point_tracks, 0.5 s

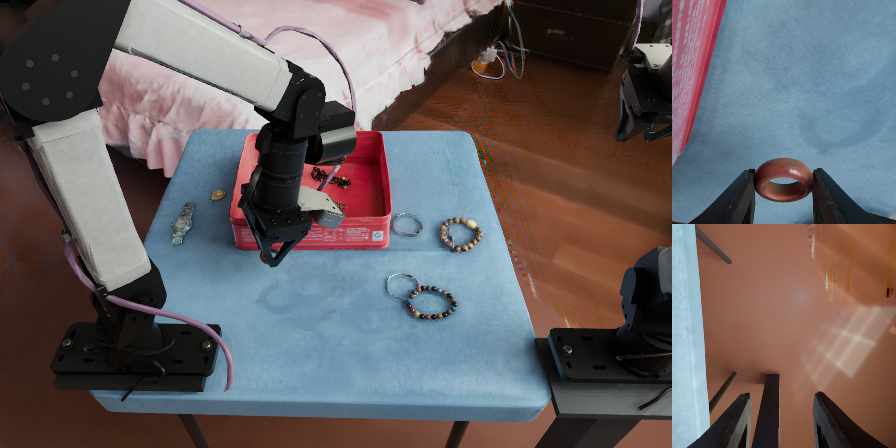R 409 -123 644, 2 46 89, 100 1 -3, 32. L -95 39 680, -18 78 61, 46 61 -65, 28. Camera 557, -1 -72 -70
0: (694.3, 67.2, 0.537)
1: (617.1, 133.3, 0.644)
2: (656.2, 133.5, 0.643)
10: (278.4, 182.0, 0.607)
11: (276.0, 262.4, 0.664)
12: (263.6, 240.5, 0.695)

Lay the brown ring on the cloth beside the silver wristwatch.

0: (694.2, 67.4, 0.537)
1: (616.9, 133.5, 0.644)
2: (656.2, 133.7, 0.643)
10: (175.0, 172.5, 0.606)
11: (203.4, 249.2, 0.669)
12: (177.4, 248.6, 0.671)
